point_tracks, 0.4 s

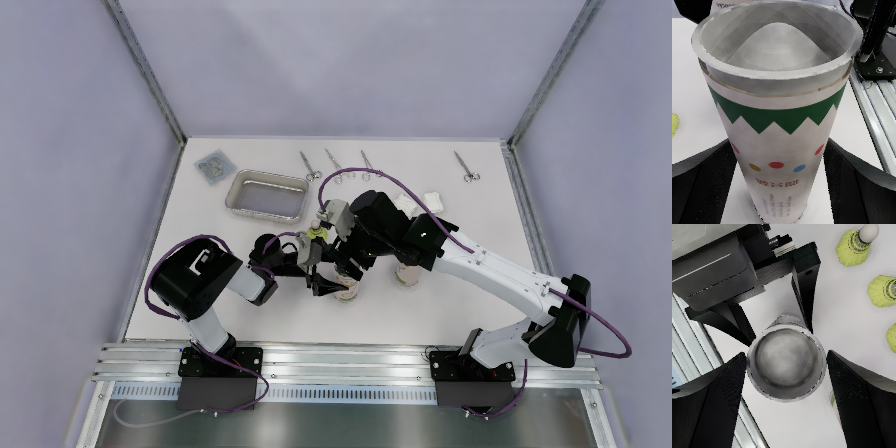R 23 72 821, -62 12 78, 43 -78 46, 65. L 21 123 904, 100 5 -4, -6 86 -51, 64. Camera 963, -1 -52 -86
0: (384.8, 252.7, 0.728)
1: (338.2, 271.9, 0.802)
2: (353.9, 241.0, 0.841)
10: (296.4, 271.0, 0.909)
11: (343.8, 289.9, 0.882)
12: (345.5, 258.2, 0.925)

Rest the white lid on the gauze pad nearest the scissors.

0: (385.9, 242.6, 0.695)
1: (337.8, 262.5, 0.770)
2: (353.5, 232.7, 0.807)
10: (296.0, 271.7, 0.910)
11: (343.6, 287.3, 0.888)
12: (344.8, 261.4, 0.925)
